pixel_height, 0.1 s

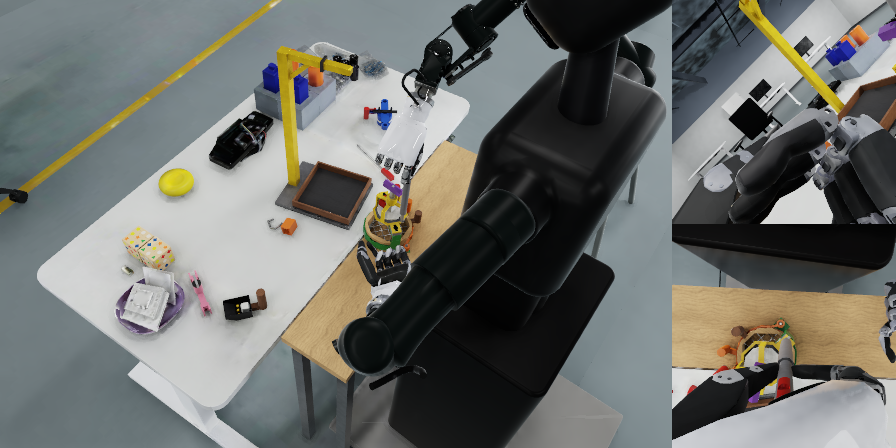R 161 880 829, 21 97 -12, -52 1 -85, 9, tips -15 129 189, -17 167 199, -26 128 150, -48 134 143, -69 139 137. L 64 962 712, -60 -7 79, 54 70 47, 26, tips 57 132 191, 60 181 201, 60 135 146, 80 139 136, 101 145 128. Camera 1143, 0 78 62, 100 0 0

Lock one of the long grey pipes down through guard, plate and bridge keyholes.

R407178258500499500491t500500500i500500500 L365244182500500500504t500500500i500500500
